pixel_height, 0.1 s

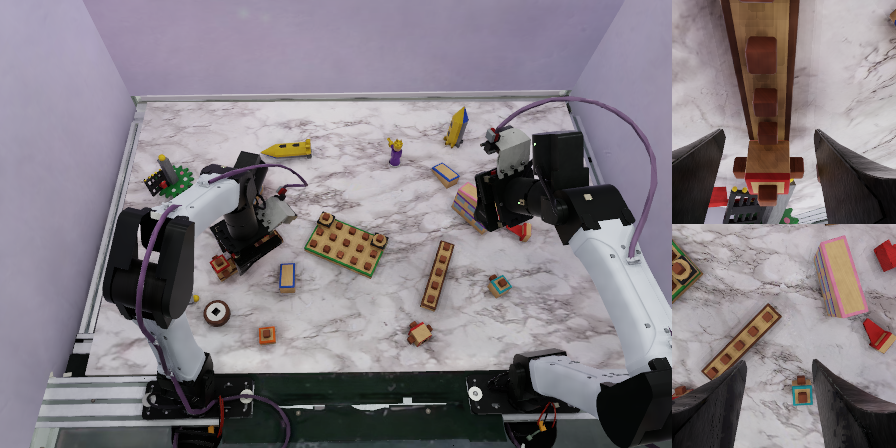R 280 737 456, -31 74 60, 90 2 43, 48. L -208 915 441, 0 100 0, 61 0 -79, 65. Camera 944, 0 87 50, 100 0 0

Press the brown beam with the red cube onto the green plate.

R489208207500500500501 L237260018499500500501
